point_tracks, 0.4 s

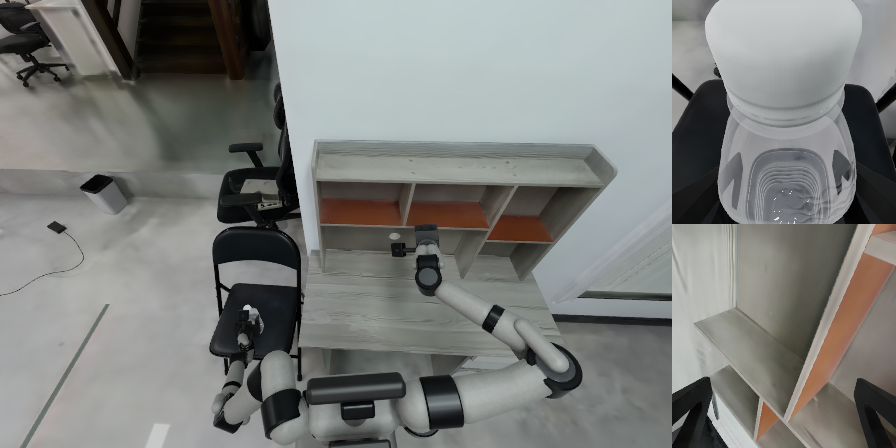R 306 63 963, 32 -11 94, -13 -99 -7, 89. L -390 430 1339, -2 -39 92, 100 -2 2, 58. Camera 1135, -1 -66 -75
0: (427.5, 249.9, 0.849)
1: (429.9, 259.1, 0.967)
2: (426.4, 226.6, 0.959)
10: (244.5, 336.5, 1.228)
11: (259.9, 317.0, 1.339)
12: (243.0, 317.4, 1.338)

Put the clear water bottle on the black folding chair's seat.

0: (427.5, 249.9, 0.850)
1: (429.8, 259.1, 0.967)
2: (426.5, 226.6, 0.959)
10: (245.0, 337.2, 1.235)
11: (259.9, 317.8, 1.346)
12: (244.2, 318.1, 1.345)
